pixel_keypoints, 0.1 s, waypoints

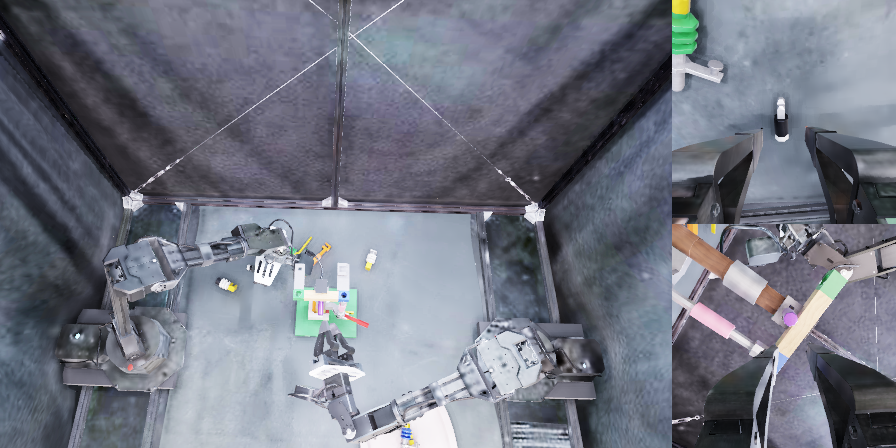R -17 226 1035, -24 -80 55, -57 -34 -75, 21. L -200 112 1272, -29 36 89, -21 88 -42, 32. Camera 1256, 3 -42 -90

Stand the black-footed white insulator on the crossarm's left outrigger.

R506734501499656502486651497 L431547522422578522426556519
